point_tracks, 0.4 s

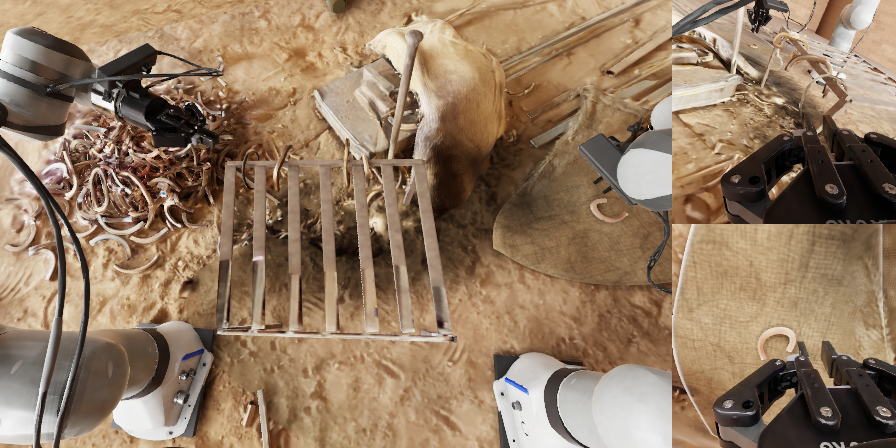R 558 -83 625, 26 30 92, -39 -84 38, 20. L -254 -172 614, 91 40 4, -29 73 -62, 15. Camera 702, -4 -32 -95
0: (645.6, 154.3, 0.515)
1: (613.5, 191.6, 0.618)
2: (599.2, 176.3, 0.633)
10: (155.4, 114.6, 0.609)
11: (206.1, 144.1, 0.603)
12: (215.5, 134.6, 0.625)

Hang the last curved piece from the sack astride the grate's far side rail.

0: (640.3, 160.9, 0.534)
1: (619.0, 194.9, 0.631)
2: (605.4, 180.0, 0.648)
10: (155.4, 114.6, 0.609)
11: (206.0, 144.2, 0.603)
12: (215.6, 134.6, 0.625)
